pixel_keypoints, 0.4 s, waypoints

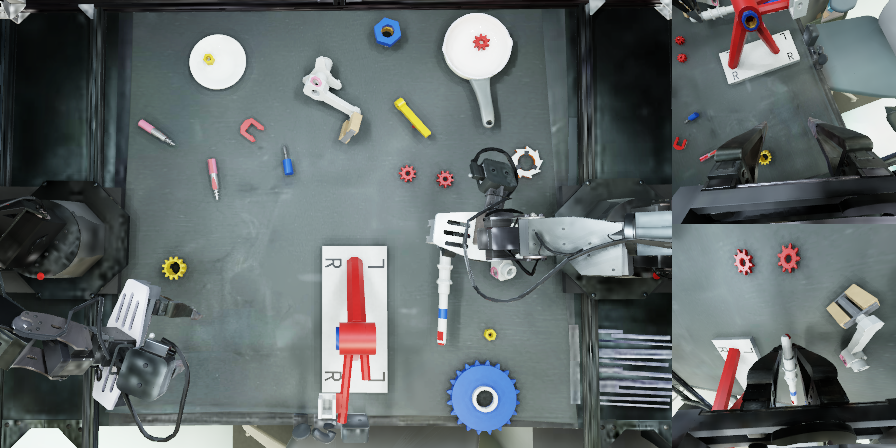R 183 30 772, -24 4 97, 96 17 23, 14. L -209 162 659, 56 21 80, -28 96 -6, 62. Camera 832, -1 -6 -100

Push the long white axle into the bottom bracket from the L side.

R647520473620551480631558466 L272670500344714500361630500
